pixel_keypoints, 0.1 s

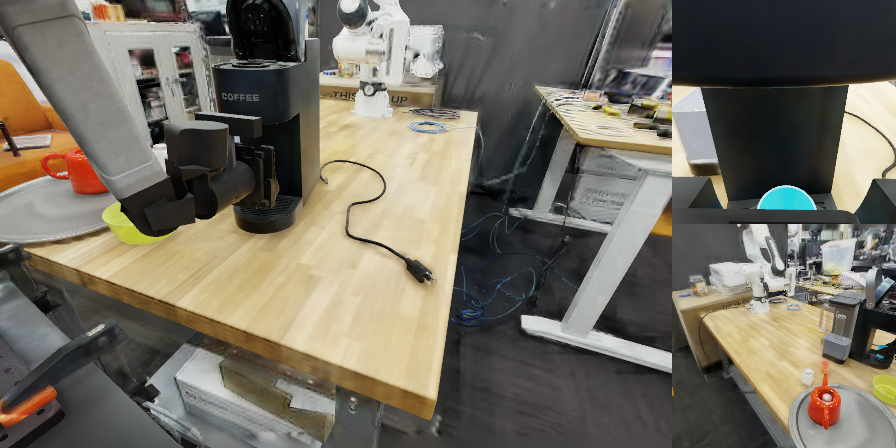R -133 -67 617, 25 -39 89, 97 17 -20, 38. Camera 323, 2 -86 -51

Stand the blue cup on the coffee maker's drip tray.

R398489518419451513445456516
